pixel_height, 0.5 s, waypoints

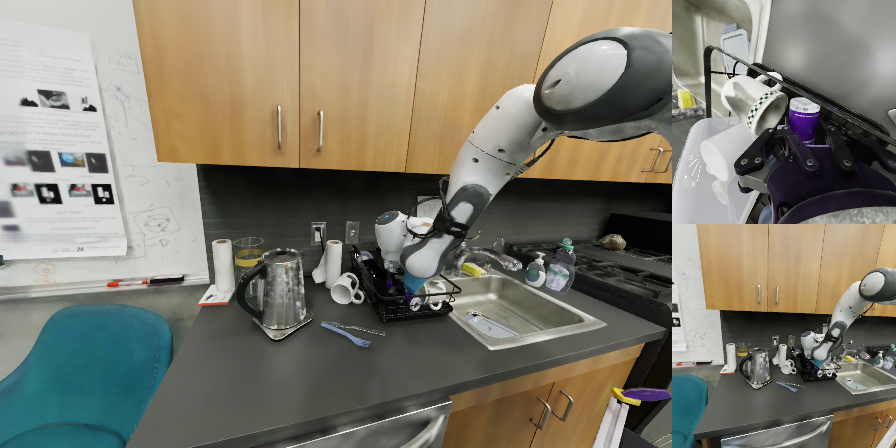R 272 434 672, 36 90 24, -74 43 -51, 47. Camera 509, 1 25 97, 100 -4 0

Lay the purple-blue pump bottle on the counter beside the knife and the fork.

R407298076501502500460
